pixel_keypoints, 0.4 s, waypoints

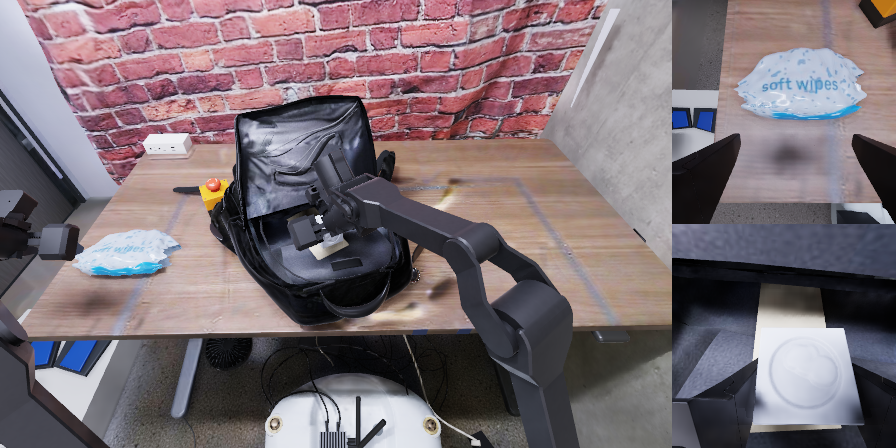R -23 7 709, -30 17 94, 88 -33 34, 49. L -538 49 605, 0 22 98, 100 -2 0, 86. Camera 625, -1 -70 -72

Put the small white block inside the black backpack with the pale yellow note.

R507496516478517515501503511 L154522500
